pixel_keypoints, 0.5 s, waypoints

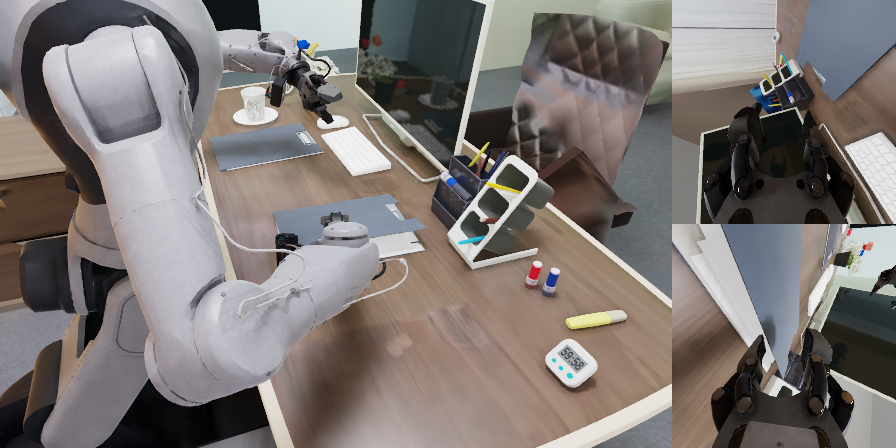R -3 21 965, -9 -13 99, -6 -99 -13, 51. L -13 -282 1122, 56 72 -40, -20 59 78, 51. Camera 675, -1 -81 -59

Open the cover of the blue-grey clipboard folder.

R498474480494487483493441481 L469288500492346497498316503
